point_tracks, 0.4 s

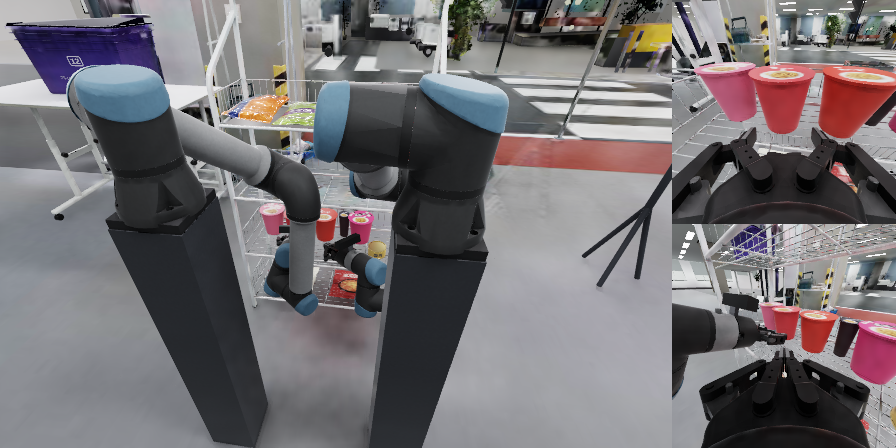R -31 87 1211, -57 -23 79, 81 -33 48, 1. L -168 56 1350, 0 -19 98, 100 0 0, 85. Camera 323, 0 -82 -57
0: (346.6, 256.5, 1.116)
1: (325.6, 247.8, 1.206)
2: (330.2, 245.7, 1.216)
10: (292.8, 244.3, 1.232)
11: (308.8, 237.2, 1.350)
12: (284.0, 237.2, 1.350)

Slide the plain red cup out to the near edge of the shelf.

0: (346.6, 256.5, 1.116)
1: (325.7, 247.8, 1.206)
2: (330.1, 245.8, 1.216)
10: (293.5, 243.1, 1.259)
11: (308.8, 236.2, 1.378)
12: (284.4, 236.6, 1.376)
